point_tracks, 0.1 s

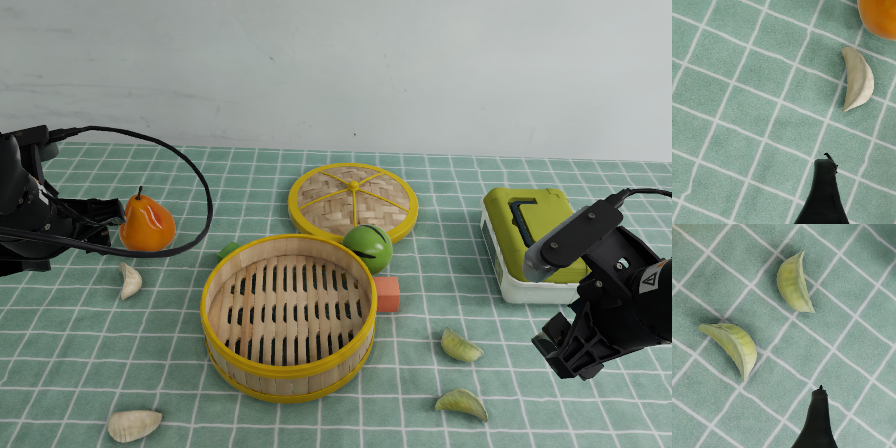R 223 101 472, -15 35 92, 80 -51 33, 53. L -287 29 525, -13 33 93, 93 -28 23, 53. Camera 530, 2 -74 -67
0: (659.2, 302.7, 0.361)
1: (539.5, 349.6, 0.460)
2: (587.8, 305.9, 0.484)
10: (18.0, 211.3, 0.413)
11: (106.1, 241.0, 0.533)
12: (35.1, 260.4, 0.516)

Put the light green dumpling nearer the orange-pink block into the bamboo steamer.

0: (609.0, 283.6, 0.391)
1: (510.6, 342.1, 0.485)
2: (551.9, 299.1, 0.512)
10: (49.5, 202.6, 0.449)
11: (122.1, 238.1, 0.568)
12: (56.1, 255.5, 0.549)
